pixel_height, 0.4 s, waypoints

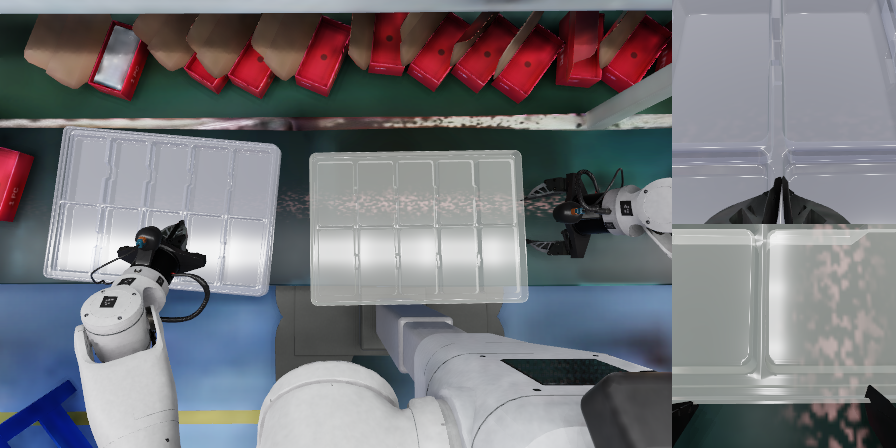R 379 842 77, -47 89 0, -1 0 100, 82. L -293 825 67, 6 77 64, 100 0 -9, 5. Camera 870, 0 100 8, 100 0 0

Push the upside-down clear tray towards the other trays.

R508227028500503501500 L181224045500500500495
